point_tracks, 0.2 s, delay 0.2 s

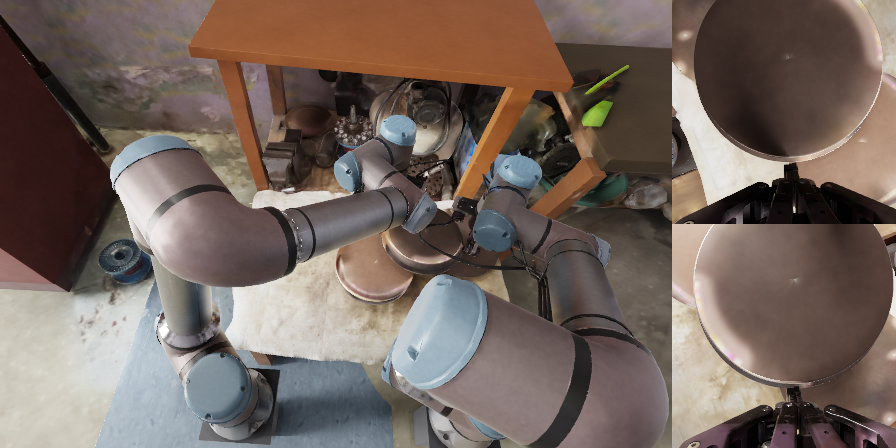R 353 69 952, -3 56 83, 43 -74 52, 0. L 133 -21 998, 0 58 82, -43 74 -52, 0. Camera 951, 2 -57 -82
0: (484.7, 224.6, 0.853)
1: (467.1, 252.7, 0.947)
2: (468.9, 246.9, 0.958)
10: (388.6, 188.4, 0.900)
11: (382.1, 219.1, 0.993)
12: (384.6, 214.0, 1.004)

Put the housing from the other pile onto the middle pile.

0: (470.4, 230.0, 0.844)
1: (453.6, 257.4, 0.938)
2: (455.6, 251.5, 0.949)
10: (377.2, 192.0, 0.890)
11: (372.3, 222.8, 0.983)
12: (375.2, 217.4, 0.993)
